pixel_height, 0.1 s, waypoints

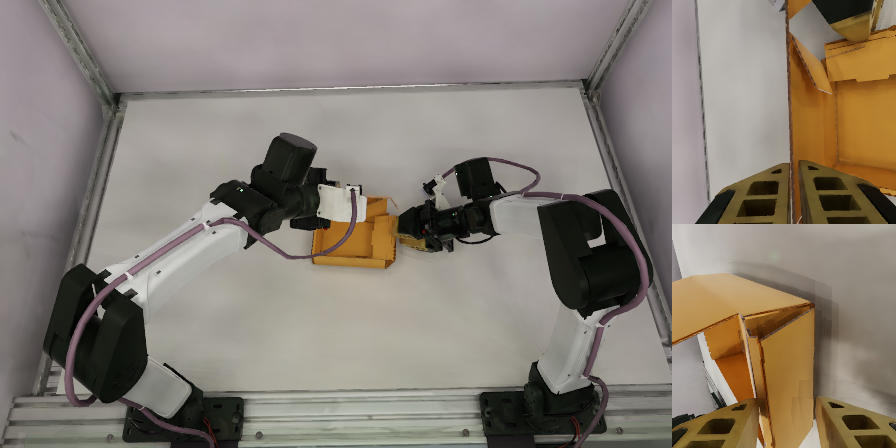R 103 899 470, -82 57 7, 56 82 -5, 28. L -23 766 481, 51 70 49, -5 60 -80, 1. Camera 943, -2 87 48, 100 3 0

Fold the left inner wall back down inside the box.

R401236043500499498499 L337187172497500502499
